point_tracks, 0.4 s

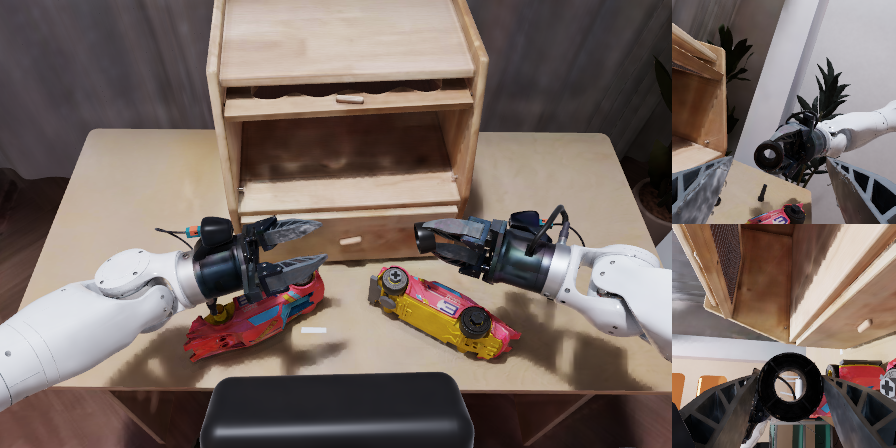R 140 23 756, -90 -29 33, 13 53 83, 46. L -29 30 710, 96 -26 -3, 14 58 -80, 66. Camera 853, 1 -58 -81
0: (516.5, 265.9, 0.717)
1: (433.3, 228.1, 0.729)
2: (432.2, 251.3, 0.784)
10: (230.1, 268.8, 0.713)
11: (318.0, 266.4, 0.676)
12: (311.5, 227.4, 0.744)

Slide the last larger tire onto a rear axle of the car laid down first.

0: (449.9, 291.4, 0.696)
1: (374.0, 242.1, 0.709)
2: (370.2, 250.7, 0.724)
10: (234.0, 267.4, 0.716)
11: (318.8, 263.5, 0.669)
12: (314.7, 223.1, 0.737)
